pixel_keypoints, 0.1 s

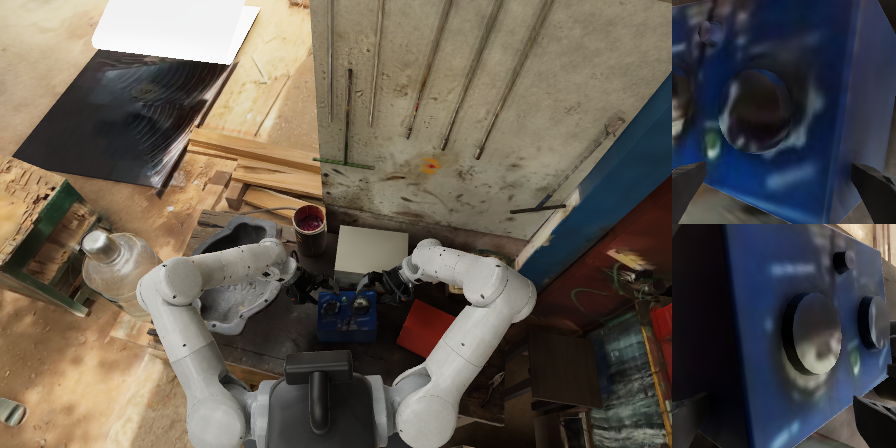R 103 220 1257, -63 51 58, -77 -44 -45, 80. L -31 226 1260, 61 54 58, -79 38 47, 80. Camera 1329, -1 -52 -86

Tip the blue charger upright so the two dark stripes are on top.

R559578498541610497520593499 L467578499481611499506596497
